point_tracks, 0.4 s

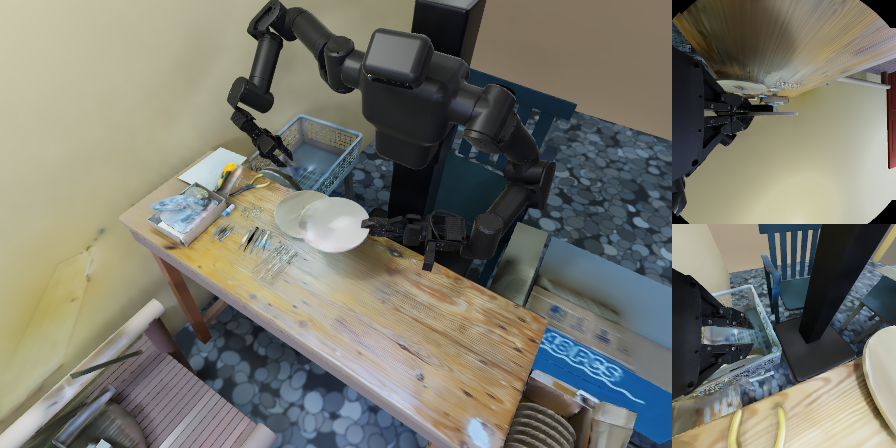R -189 -232 1570, 50 40 77, -70 71 8, 27. L 83 6 1186, -99 -9 8, 0 -66 -75, 7. Camera 1343, 0 -66 -75
0: (265.5, 144.5, 1.478)
1: (289.9, 157.6, 1.568)
2: (281.3, 166.6, 1.572)
10: (408.1, 229.8, 1.176)
11: (365.6, 222.9, 1.176)
12: (365.1, 229.3, 1.196)

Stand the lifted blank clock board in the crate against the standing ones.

0: (262.7, 146.9, 1.438)
1: (293.1, 159.9, 1.504)
2: (283.7, 170.1, 1.518)
10: (408.1, 229.8, 1.176)
11: (365.5, 223.8, 1.178)
12: (365.2, 228.5, 1.193)
